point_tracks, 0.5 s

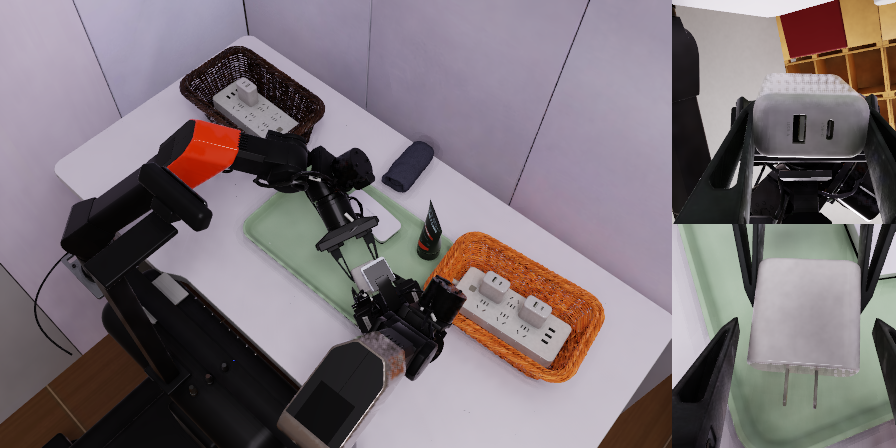R 62 104 1116, -35 -46 82, 87 -47 11, 64. L 50 83 1127, 43 90 -2, 90 -43 5, 47. Camera 1115, 0 -55 -84
0: (401.5, 323.6, 1.018)
1: (350.7, 295.2, 1.111)
2: (392.6, 271.9, 1.120)
10: (335.4, 209.5, 1.129)
11: (381.8, 262.7, 1.128)
12: (347.3, 279.2, 1.125)

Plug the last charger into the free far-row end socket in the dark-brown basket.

0: (409.2, 333.6, 0.997)
1: (357.9, 305.0, 1.093)
2: (401.2, 281.8, 1.102)
10: (324.2, 181.4, 1.131)
11: (361.3, 238.4, 1.135)
12: (349.6, 244.4, 1.135)
